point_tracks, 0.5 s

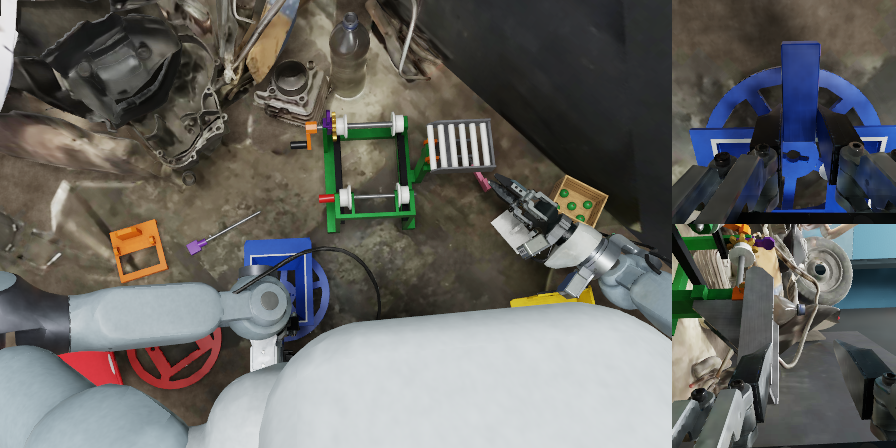R 299 -79 1004, -77 -63 12, -1 -17 -98, 43. L -113 213 1065, 0 31 95, -100 4 -1, 20. Camera 1194, 0 -22 -98
0: (549.1, 222.0, 0.990)
1: (491.9, 185.5, 1.035)
2: (501.5, 177.0, 0.973)
10: (271.6, 323.5, 0.951)
11: (268.7, 332.4, 1.065)
12: (288.9, 331.5, 1.065)

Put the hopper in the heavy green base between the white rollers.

0: (549.2, 221.8, 0.990)
1: (491.9, 185.5, 1.036)
2: (501.7, 176.7, 0.973)
10: (316.3, 320.8, 0.958)
11: (313.9, 329.6, 1.072)
12: (323.9, 329.1, 1.072)
